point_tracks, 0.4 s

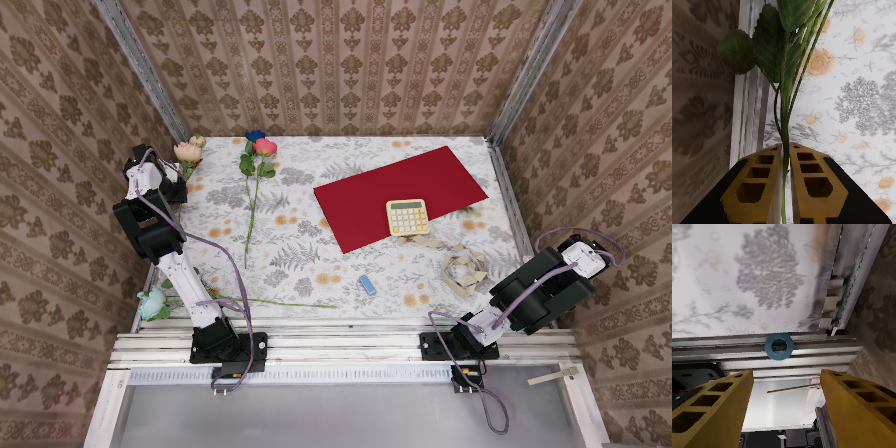R 527 227 883, 5 70 71, 100 -1 -6, 61. L -508 -77 1095, -4 25 97, 99 -15 8, 4. Camera 948, -2 -51 -86
0: (555.6, 284.0, 0.797)
1: (520.8, 310.3, 0.885)
2: (552.6, 310.3, 0.880)
10: (163.3, 187.3, 0.979)
11: (184.0, 199.9, 1.096)
12: (176.5, 200.9, 1.094)

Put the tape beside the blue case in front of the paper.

0: (555.4, 284.7, 0.795)
1: (519.1, 311.8, 0.879)
2: (550.6, 312.0, 0.878)
10: (167.9, 192.2, 1.001)
11: (187.8, 205.0, 1.117)
12: (181.7, 205.8, 1.115)
